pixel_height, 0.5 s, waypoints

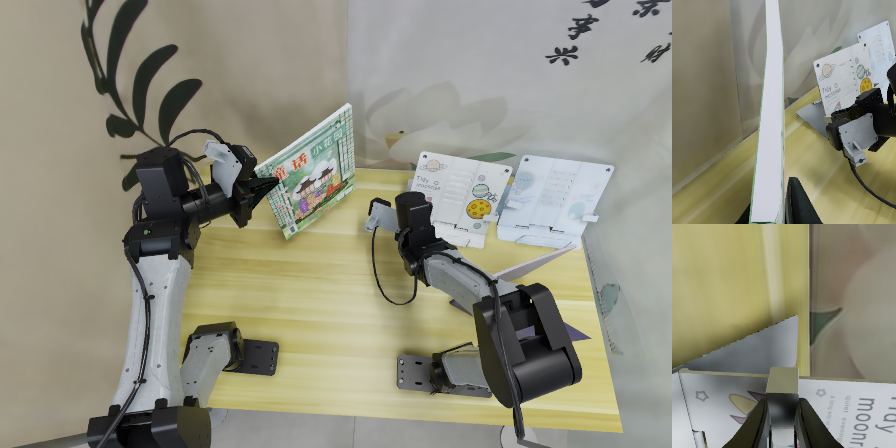R 193 793 385, 15 61 77, 10 -79 61, 15. L -108 583 332, 77 32 55, 61 -11 -79, 8. Camera 863, 2 92 39, 100 -2 0

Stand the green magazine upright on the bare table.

R413205071501502501485 L268179272501496503492
